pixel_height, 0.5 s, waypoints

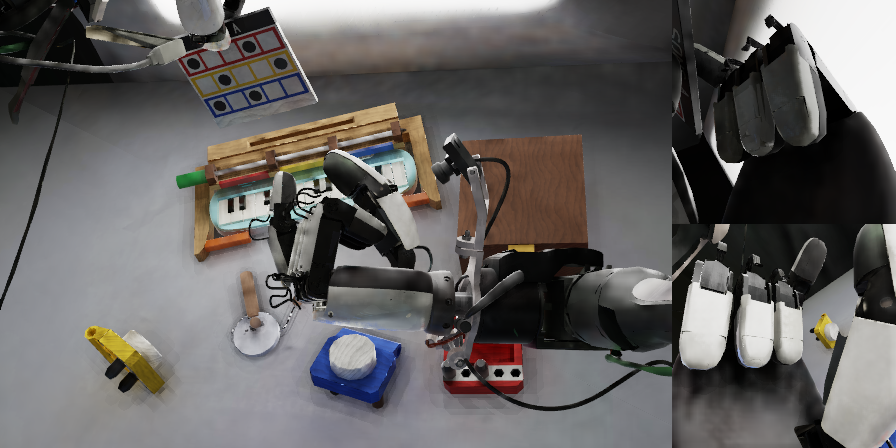R -132 481 431, -51 9 85, 85 22 49, 26, tips 39 100 69, 42 48 75, 22 76 5, 36 77 -8, 48 76 -26. L -228 494 643, 36 91 -20, 14 16 98, 4, tips 37 -82 61, 36 -49 63, 23 -70 6, 37 -68 -8, 51 -65 -21. Camera 719, -18 77 61, 98 22 0

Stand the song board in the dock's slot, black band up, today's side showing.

R309177237500500500507t500499500i500501500 L262047186515481519496t500500500i500500500
